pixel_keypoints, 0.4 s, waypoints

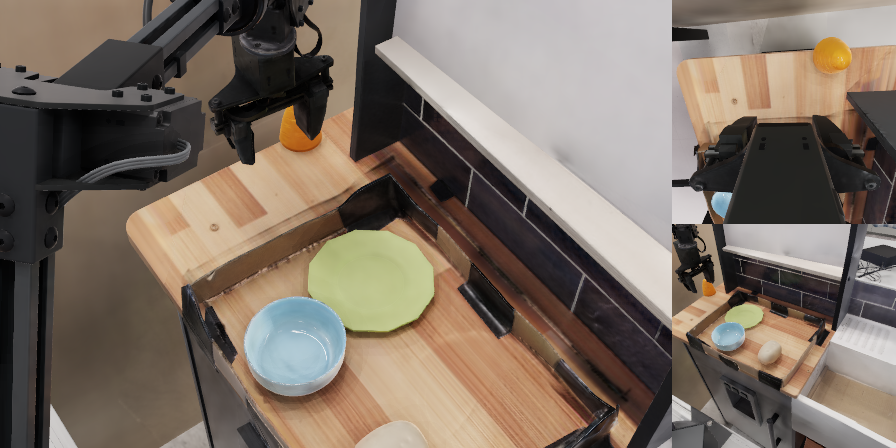R -47 -69 743, -1 63 78, 86 -39 33, 48. Camera 604, 0 -64 -77

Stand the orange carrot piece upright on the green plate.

R425138540397345532469287539
